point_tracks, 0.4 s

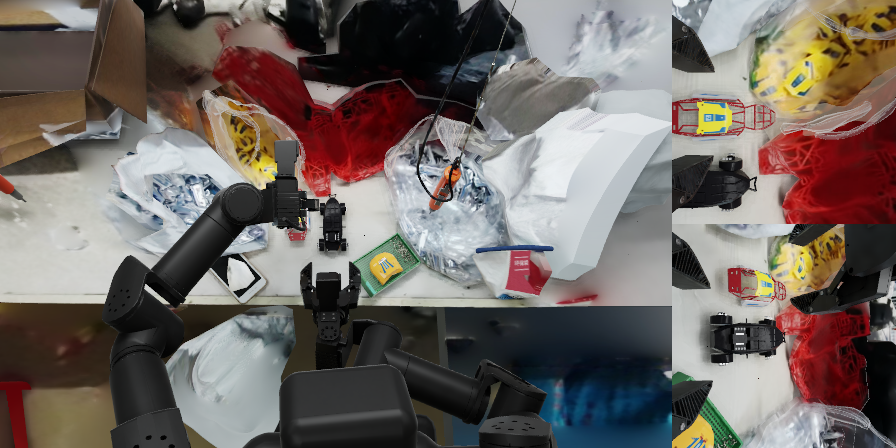R -6 92 1332, -1 -59 81, 100 -1 0, 81. L -98 -40 1368, -1 0 100, 100 -2 1, 76. Camera 1374, 0 -34 -94
0: (333.5, 303.3, 1.235)
1: (310.2, 265.9, 1.332)
2: (356.1, 265.3, 1.332)
10: (289.0, 204.5, 1.248)
11: (313.7, 205.8, 1.369)
12: (271.4, 206.8, 1.368)

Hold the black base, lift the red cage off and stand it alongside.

done
